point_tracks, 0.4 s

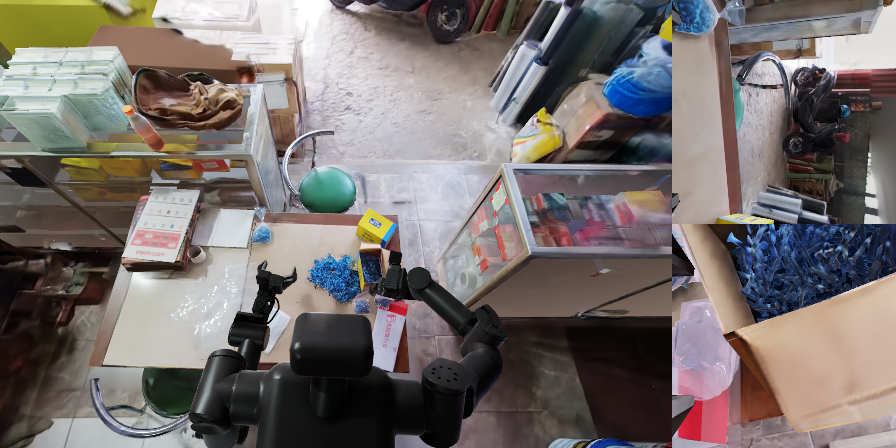R 190 283 1327, -2 48 88, 97 23 -10, 84. L -206 147 1287, 23 -71 67, 97 19 -13, 107. Camera 1361, 2 -48 -88
0: (389.1, 286.3, 1.221)
1: (371.3, 292.6, 1.332)
2: (397.2, 299.2, 1.322)
10: (270.7, 288.7, 1.207)
11: (297.9, 265.9, 1.278)
12: (266.4, 259.0, 1.295)

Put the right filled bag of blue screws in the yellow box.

0: (388.2, 288.6, 1.243)
1: (370.7, 294.6, 1.354)
2: (396.3, 301.3, 1.343)
